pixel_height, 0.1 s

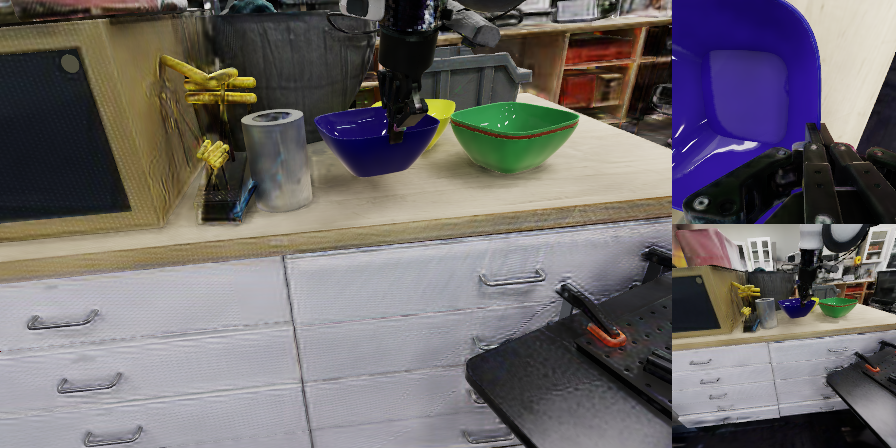R 79 190 636, -8 95 30, 27 31 -91, 3. Camera 320, -4 47 88, 100 7 0

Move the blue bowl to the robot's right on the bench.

R410111162500507500498
